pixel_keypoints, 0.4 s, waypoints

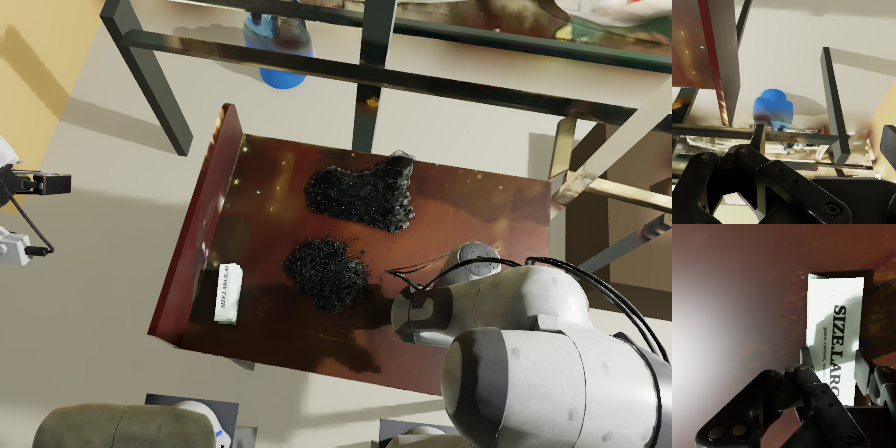R 227 204 1153, -4 43 90, -88 -44 17, 36. L -471 -73 812, 4 -13 99, -100 -10 3, 88. Camera 1163, 2 -36 -93

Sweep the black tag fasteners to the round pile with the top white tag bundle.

R587592514581622514573616509 L155438500
